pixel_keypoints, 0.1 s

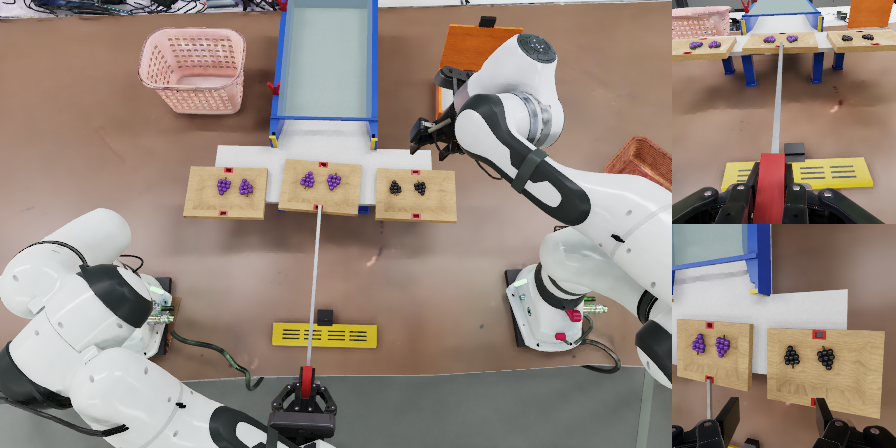R 200 -156 1072, -33 34 88, 94 15 29, 66. L -61 325 1054, 4 -62 78, 100 5 -1, 21. Camera 1267, -1 -38 -93

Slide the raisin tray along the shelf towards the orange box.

R621351500574388501607399499 L470814508478736508469735508
